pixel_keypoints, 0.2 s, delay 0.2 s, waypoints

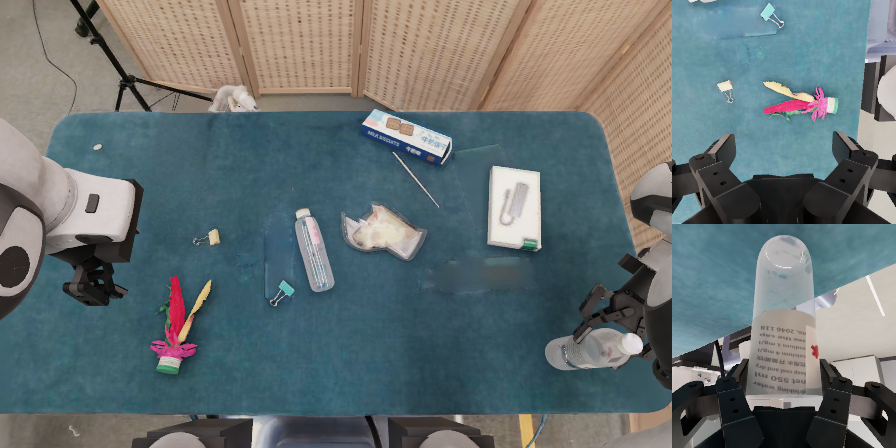R 450 212 699, -51 80 31, 78 58 -24, 57. L -301 52 583, 1 39 92, 1 92 -39, 85. Camera 873, 0 -37 -93

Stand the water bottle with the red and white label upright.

R813608493751675487771697501
